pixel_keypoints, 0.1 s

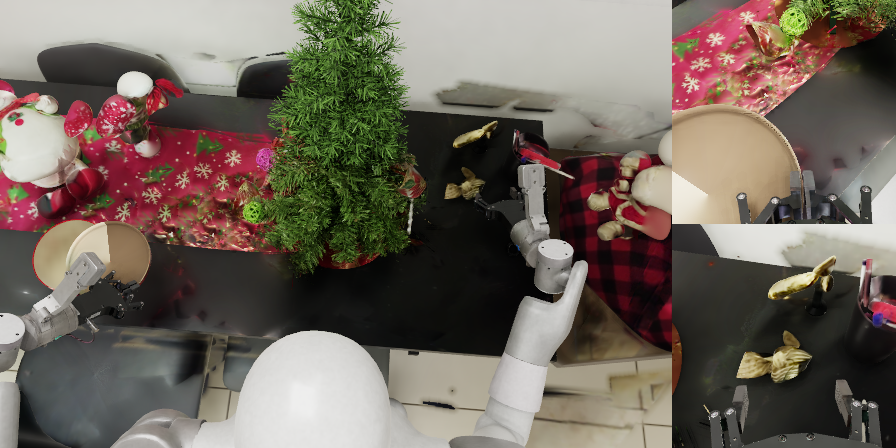R 346 -58 1256, -17 -54 83, 98 -17 9, 71. L -391 122 1119, 53 -26 81, 71 65 -25, 2. Camera 1299, 2 -37 -93

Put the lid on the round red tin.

L236629500293596501287587500
